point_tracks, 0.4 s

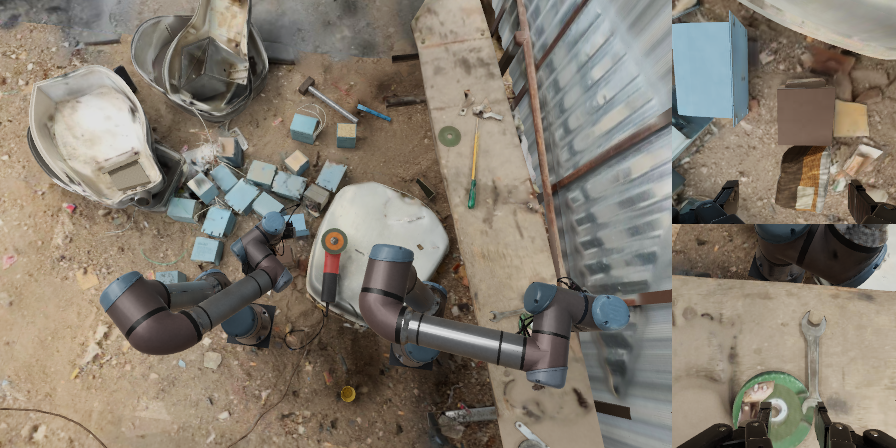R 584 274 1165, -1 28 96, -16 -95 27, 38. L -264 85 1596, -21 29 93, 15 95 -26, 87. Camera 1615, 0 -30 -95
0: (562.4, 317.4, 1.050)
1: (542.7, 330.0, 1.157)
2: (536.6, 309.4, 1.173)
10: (270.8, 237.7, 1.484)
11: (270.3, 259.0, 1.582)
12: (267.5, 232.6, 1.610)

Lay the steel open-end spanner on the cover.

0: (561.5, 321.1, 1.049)
1: (542.3, 334.7, 1.155)
2: (536.8, 314.1, 1.173)
10: (270.8, 237.7, 1.484)
11: (270.2, 259.0, 1.582)
12: (267.4, 232.5, 1.610)
